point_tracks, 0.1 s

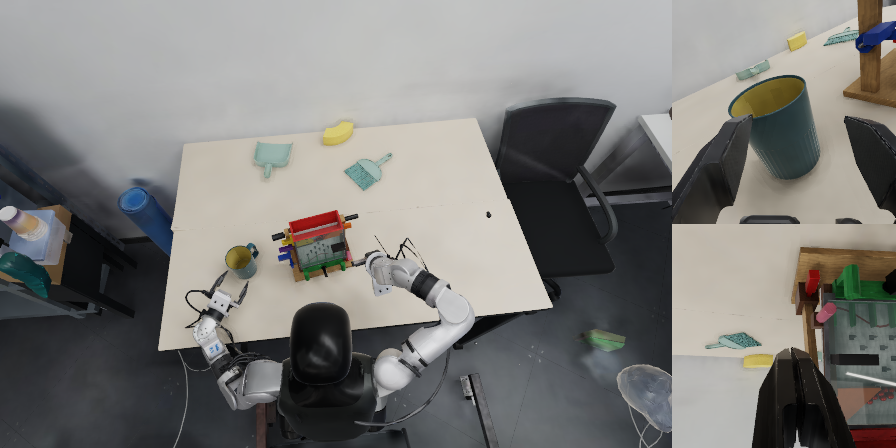R 93 92 1030, -17 -13 98, -95 28 -13, 0. L -295 164 1070, 38 -78 49, 88 48 9, 63. Camera 1110, -2 -48 -88
0: (380.7, 266.7, 0.913)
1: (371.8, 255.2, 1.032)
2: (365.2, 257.2, 1.029)
10: (214.9, 315.6, 1.011)
11: (249.3, 285.4, 1.074)
12: (224.3, 272.5, 1.067)

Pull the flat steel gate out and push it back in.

0: (380.7, 266.7, 0.913)
1: (371.7, 255.2, 1.032)
2: (365.2, 257.2, 1.029)
10: (215.3, 314.2, 0.996)
11: (249.7, 284.2, 1.060)
12: (229.0, 270.9, 1.043)
